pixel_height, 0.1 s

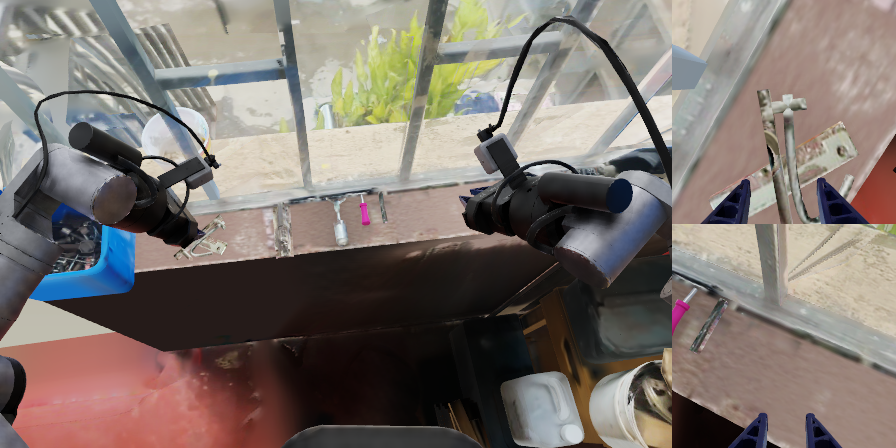R 205 704 348, -35 75 56, 85 0 53, 21. L -263 791 332, 27 94 21, 63 0 -78, 35. Camera 850, -1 92 39, 100 2 0

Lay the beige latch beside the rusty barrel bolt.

R469195146500500500501 L193226059500500500501
